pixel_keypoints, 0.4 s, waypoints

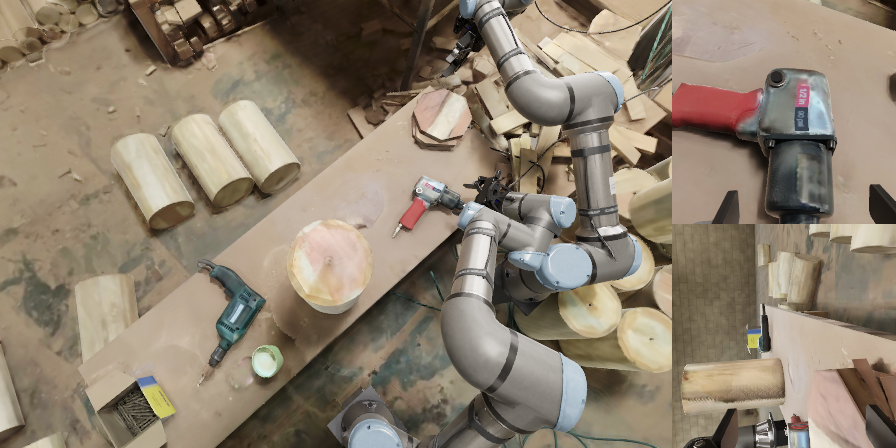R 349 -494 1277, -71 70 2, 15 12 98, 87. L 371 -74 1209, -56 -15 81, 40 -91 11, 87. Camera 1224, 0 -27 -96

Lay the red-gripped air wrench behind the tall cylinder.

R635230500610255496607283503 L636465553610435549597484549
